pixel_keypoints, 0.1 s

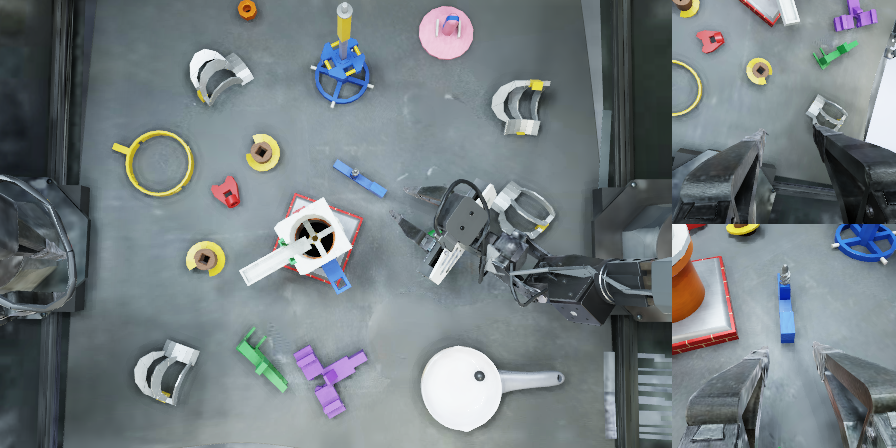R 98 -30 689, -73 -45 51, 55 -84 4, 32. L -277 52 466, 47 13 87, 29 91 -30, 35. Camera 721, 0 -6 -100

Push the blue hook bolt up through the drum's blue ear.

R626517511547480508565440508 L109569512231619512224536513
